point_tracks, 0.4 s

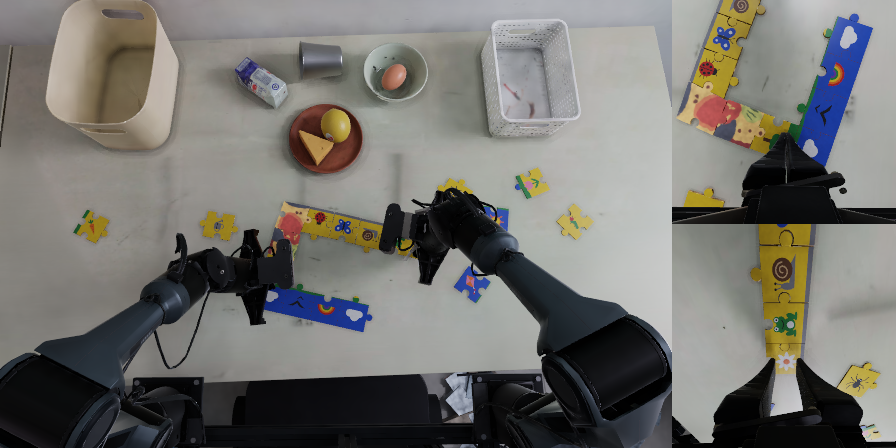R 166 36 816, 0 20 98, 23 -95 20, 26. L -116 101 816, 34 15 93, 11 98 -19, 0. Camera 834, 0 -21 -98
0: (439.5, 231.5, 0.699)
1: (422.3, 255.1, 0.812)
2: (426.8, 231.6, 0.821)
10: (238.9, 275.3, 0.705)
11: (274.6, 283.1, 0.814)
12: (273.7, 272.4, 0.818)

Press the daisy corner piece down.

0: (437.6, 232.4, 0.707)
1: (421.3, 253.1, 0.821)
2: (424.8, 235.0, 0.828)
10: (238.8, 275.8, 0.708)
11: (273.4, 284.7, 0.817)
12: (272.7, 274.1, 0.821)
